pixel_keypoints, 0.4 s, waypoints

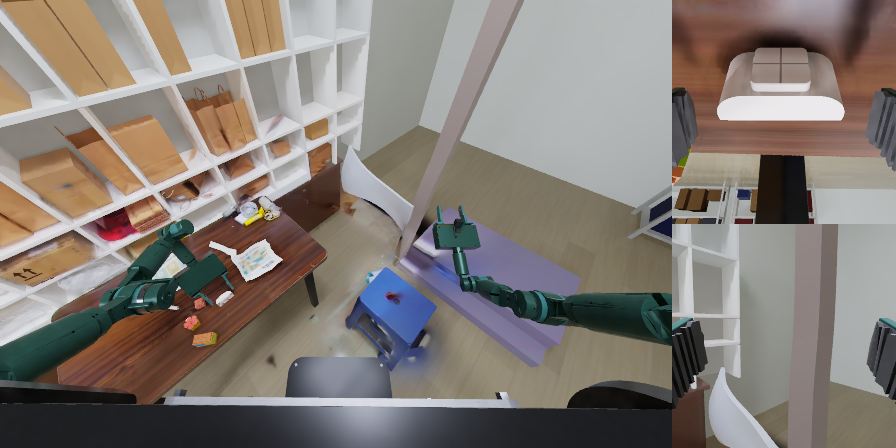R 463 -61 886, 0 -94 35, 100 0 -2, 80. L -459 279 871, 38 81 45, 67 -58 47, 80. Base. Camera 891, -1 -64 -77

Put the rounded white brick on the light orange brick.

R618520500 L369577516398596511378620519 B500500500
